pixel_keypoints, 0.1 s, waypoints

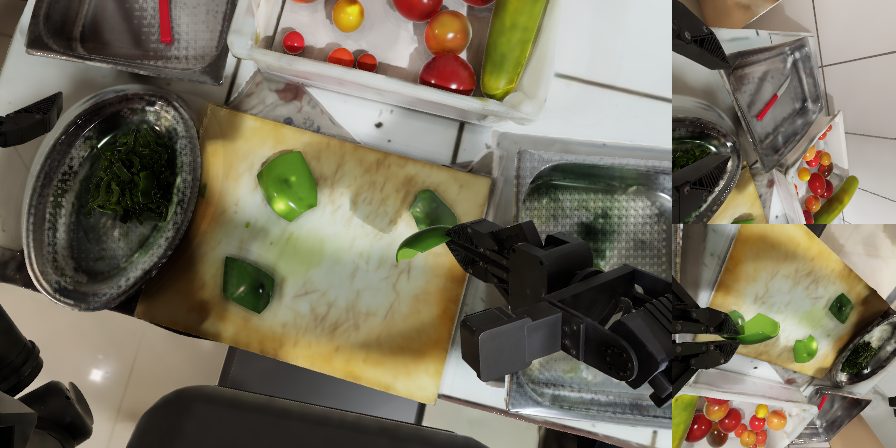R 142 17 631, -41 -28 87, -11 -93 -36, 6. L -367 -188 685, 50 -53 69, 80 59 -12, 103. Camera 770, 0 -19 -98

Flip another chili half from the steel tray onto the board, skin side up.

R654609551583535522581514517
